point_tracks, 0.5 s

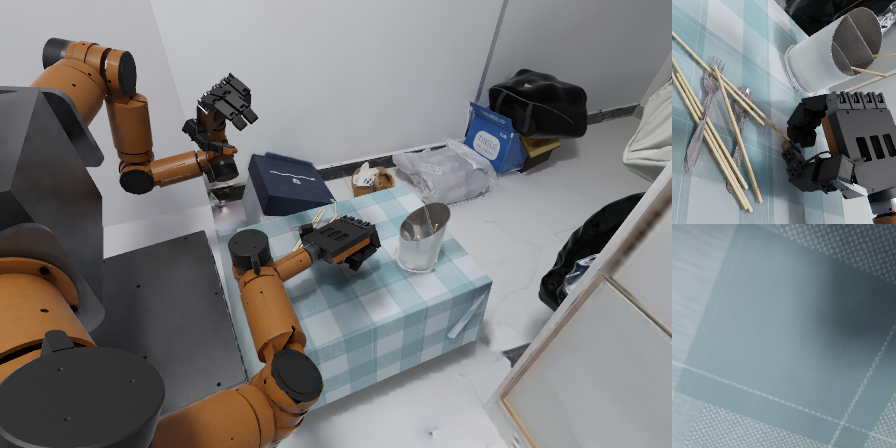R 36 100 1019, 14 73 66, -99 17 2, 10, tips -96 -83 139, -81 -93 139, -54 -104 135, -37 -90 43, -19 -109 35. L -246 -215 923, 60 79 -10, 65 -55 -53, 84, tips -95 67 155, -127 154 152, -103 174 151, -37 90 43, -19 109 35. Camera 794, 0 -72 -70
0: (343.3, 228.8, 0.939)
1: (354.2, 259.0, 1.019)
2: (343.6, 260.8, 1.019)
3: (-0.096, -0.083, 0.139)
4: (-0.081, -0.093, 0.139)
5: (-0.054, -0.104, 0.135)
6: (-0.037, -0.090, 0.043)
7: (-0.019, -0.109, 0.035)
10: (211.7, 102.9, 0.934)
11: (249.4, 124.6, 0.895)
12: (228.5, 152.5, 0.950)
13: (-0.095, 0.067, 0.155)
14: (-0.127, 0.154, 0.152)
15: (-0.103, 0.174, 0.151)
16: (-0.037, 0.090, 0.043)
17: (-0.019, 0.109, 0.035)

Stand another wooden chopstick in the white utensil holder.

0: (344.2, 236.9, 0.916)
1: (355.0, 267.2, 0.996)
2: (344.6, 269.0, 0.996)
3: (-0.097, -0.083, 0.139)
4: (-0.082, -0.094, 0.139)
10: (211.6, 102.9, 0.934)
11: (249.3, 124.7, 0.895)
12: (228.6, 152.5, 0.950)
13: (-0.095, 0.068, 0.154)
15: (-0.104, 0.175, 0.151)
